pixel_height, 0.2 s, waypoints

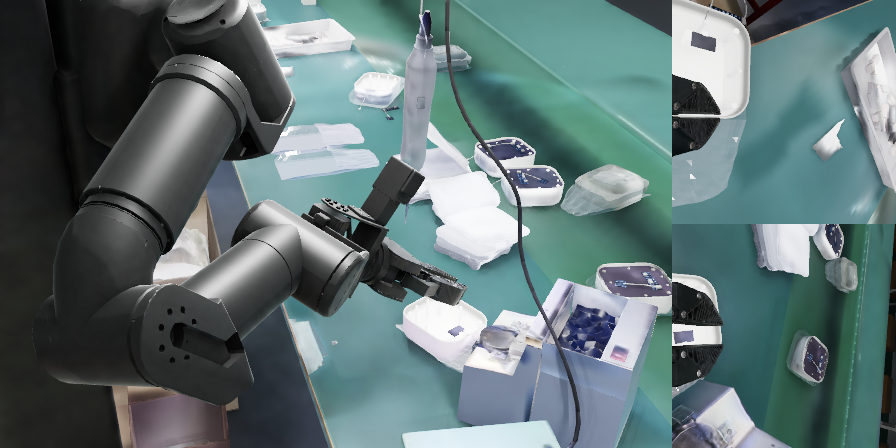R 159 652 915, 71 56 43, 52 0 -85, 18. L -229 715 1775, 19 69 70, 96 0 -27, 4. Camera 754, 0 51 86, 100 0 0

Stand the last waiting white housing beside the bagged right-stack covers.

R454290102500500500501 L233089039500500500496
